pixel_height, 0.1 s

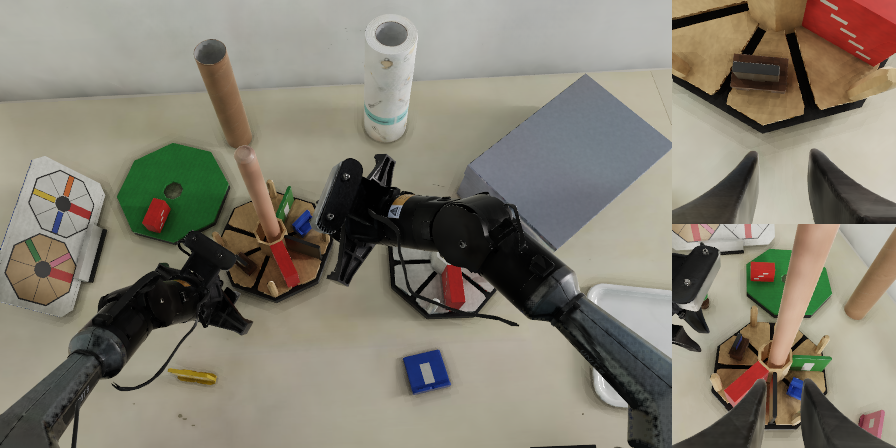R -24 605 269, -67 66 36, 36 -13 92, 20. L -189 789 216, 22 92 33, 83 -1 -55, 27. Camera 865, -1 92 39, 100 2 0

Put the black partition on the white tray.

R325214259500500500501 L210279077501530500501
